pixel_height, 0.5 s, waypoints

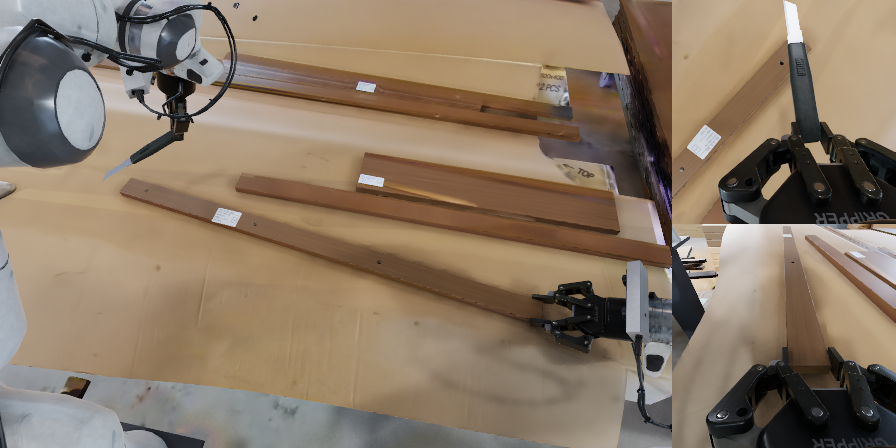R 385 789 346, -84 44 32, 35 0 94, 49. L -364 667 727, -28 96 -9, -39 -3 92, 28. Camera 812, -1 82 58, 100 1 0

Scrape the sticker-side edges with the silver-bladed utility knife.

R537310023500500500460 L160120158505457489472
